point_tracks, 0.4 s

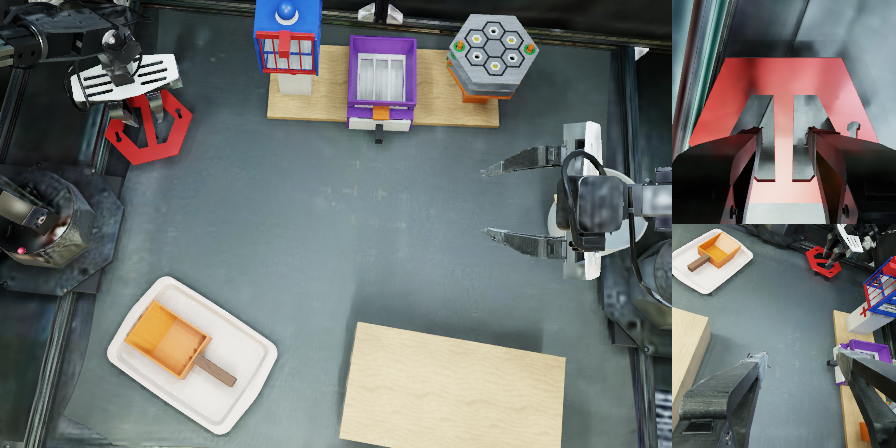R 168 -25 651, -82 -1 57, -2 -100 -4, 52. L -304 -171 968, -1 30 95, 96 -25 9, 30. Camera 916, 1 -30 -96
0: (612.7, 199.0, 0.583)
1: (492.4, 234.3, 0.653)
2: (491.8, 167.5, 0.650)
10: (121.5, 77.7, 0.853)
11: (161.4, 113.7, 0.970)
12: (130.7, 121.0, 0.966)

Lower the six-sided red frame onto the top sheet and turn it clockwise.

0: (612.6, 199.2, 0.583)
1: (492.3, 234.7, 0.652)
2: (491.7, 167.6, 0.650)
10: (123.7, 80.7, 0.863)
11: (162.8, 116.5, 0.979)
12: (132.1, 123.4, 0.975)
